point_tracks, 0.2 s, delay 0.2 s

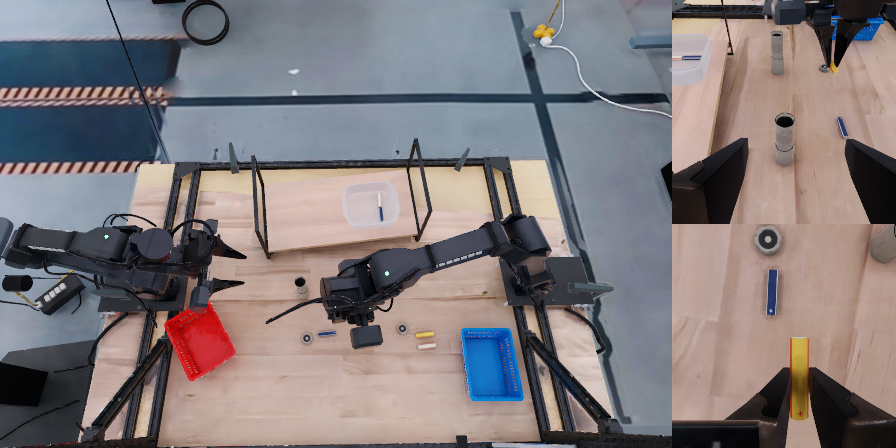R 34 197 900, -24 46 85, -16 -89 43, 9. L -204 98 847, 89 18 41, 2 90 -44, 53. Camera 1005, -1 -44 -90
0: (367.7, 294.9, 0.798)
1: (352.3, 317.7, 0.894)
2: (350.0, 304.9, 0.906)
10: (180.4, 261.9, 0.798)
11: (238.4, 286.4, 0.831)
12: (241.3, 253.9, 0.863)

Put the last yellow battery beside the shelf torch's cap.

0: (344.7, 331.1, 0.840)
1: (330.4, 347.0, 0.938)
2: (329.6, 338.3, 0.946)
10: (180.4, 261.9, 0.798)
11: (238.3, 286.6, 0.831)
12: (241.3, 253.7, 0.863)
